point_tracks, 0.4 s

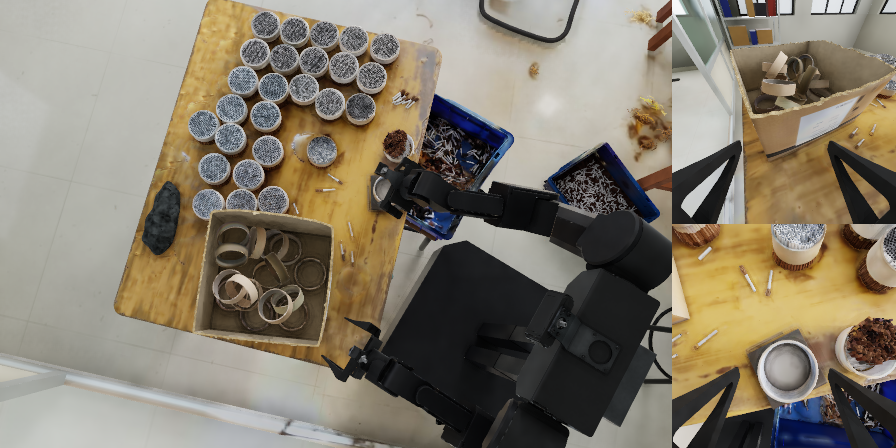R 141 -94 1378, -44 -7 90, 45 -88 15, 99. L 4 273 1248, -79 -42 44, 53 -84 15, 99. Camera 1413, 0 -16 -99
0: (416.0, 188.3, 1.270)
1: (379.8, 207.9, 1.369)
2: (399.6, 168.2, 1.387)
10: (379.5, 366.6, 1.195)
11: (350.7, 317.4, 1.256)
12: (324.2, 361.2, 1.239)

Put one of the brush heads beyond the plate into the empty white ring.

0: (390.9, 185.0, 1.274)
1: (361.5, 193.2, 1.378)
2: (374.1, 173.4, 1.387)
10: (379.6, 365.9, 1.193)
11: (350.7, 316.7, 1.255)
12: (324.2, 360.5, 1.237)
